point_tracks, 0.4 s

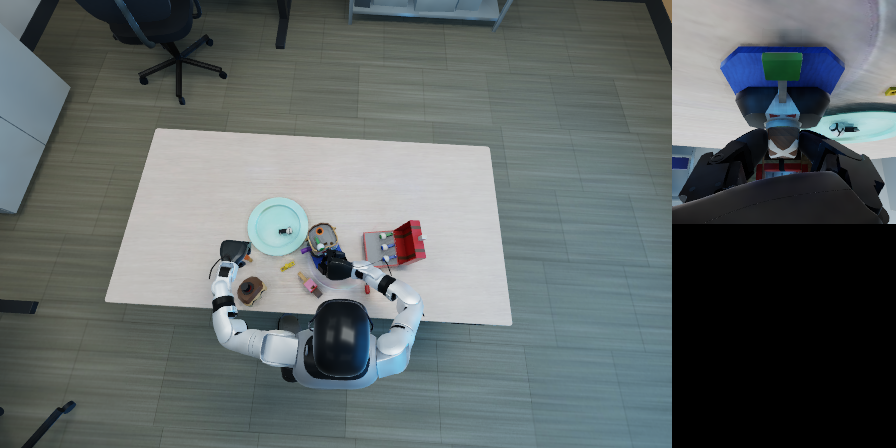R -25 118 1076, -33 -48 81, -91 38 -14, 23, tips -9 67 130, -9 96 128, -47 41 57. L -333 122 1080, -3 31 95, 32 -90 31, 26, tips 3 67 123, 3 101 129, 45 46 56. Camera 1132, 1 -32 -95
0: (340.1, 277.2, 0.978)
1: (334.4, 254.1, 1.079)
2: (323.5, 258.9, 1.073)
3: (-0.009, 0.067, 0.130)
4: (-0.009, 0.096, 0.128)
5: (-0.047, 0.041, 0.057)
10: (235.3, 249.8, 0.966)
11: (247.4, 251.6, 1.087)
12: (242.2, 263.3, 1.072)
13: (0.003, 0.067, 0.123)
14: (0.003, 0.101, 0.129)
15: (0.045, 0.046, 0.056)

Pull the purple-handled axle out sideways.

0: (340.1, 277.2, 0.978)
1: (331.5, 255.4, 1.077)
2: (326.4, 257.6, 1.074)
4: (-0.010, 0.096, 0.128)
10: (232.6, 245.9, 0.918)
11: (248.3, 246.4, 1.040)
12: (242.6, 261.9, 1.024)
13: (0.003, 0.065, 0.123)
14: (0.003, 0.102, 0.129)
